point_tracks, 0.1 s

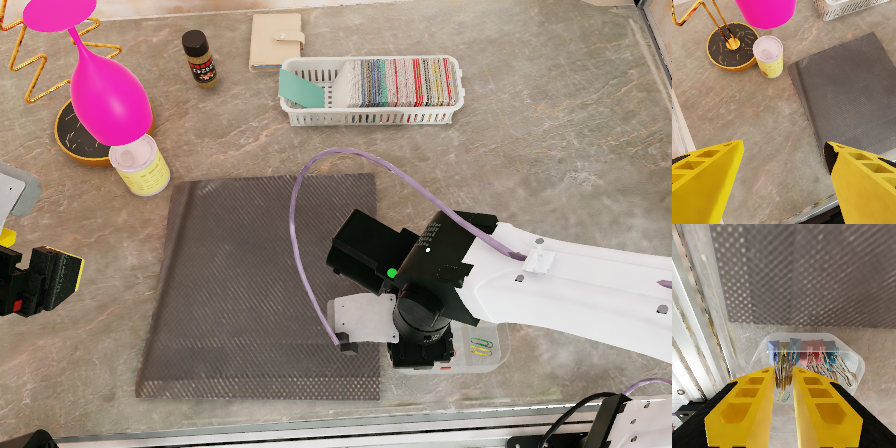R 89 138 658, 0 44 90, -3 -90 44, 16. L -322 30 591, 23 -11 97, 93 33 -18, 80. Camera 703, -1 -45 -89
0: (424.6, 308.1, 0.550)
1: (411.6, 353.5, 0.650)
2: (409.0, 323.9, 0.666)
10: (-67.5, 273.2, 0.475)
11: (76.1, 267.3, 0.582)
12: (-0.4, 236.5, 0.600)

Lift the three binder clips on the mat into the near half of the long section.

0: (423.7, 308.5, 0.552)
1: (411.6, 352.2, 0.652)
2: (409.5, 327.1, 0.666)
10: (-67.5, 273.2, 0.475)
11: (76.1, 267.6, 0.582)
12: (-0.4, 236.6, 0.600)
